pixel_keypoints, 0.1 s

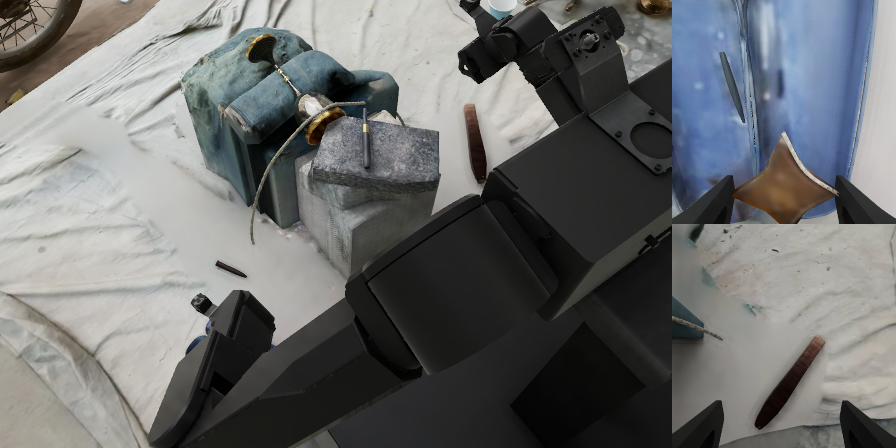R 260 -306 1167, -22 -1 98, 77 -61 17, 66. L -162 230 1153, 0 50 87, 60 -70 40, 55. Camera 1155, 0 -52 -86

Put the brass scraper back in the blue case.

R670240547625293542664263543 L404656504424669502401713504
